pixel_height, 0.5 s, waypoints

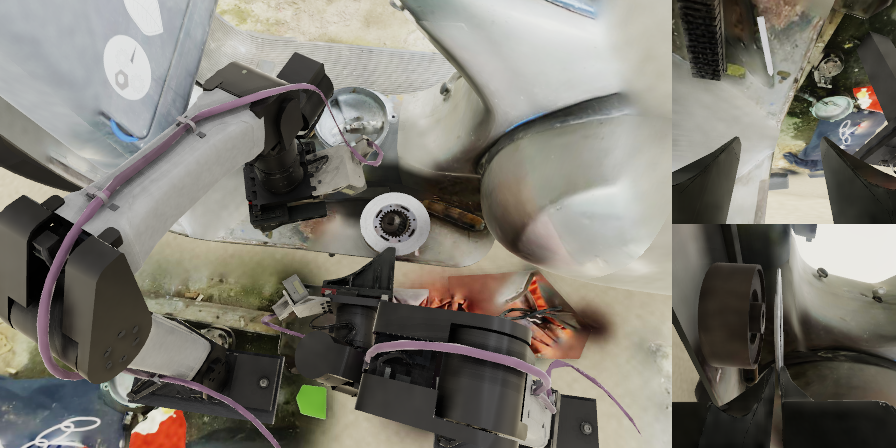R 37 671 213, 12 6 99, -1 -100 6, 4. L -137 623 275, 0 100 -1, 17 -1 -99, 60. Camera 736, -5 93 37, 100 6 0

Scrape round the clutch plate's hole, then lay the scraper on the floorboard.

R382255051500500503496 L267208112501500501501
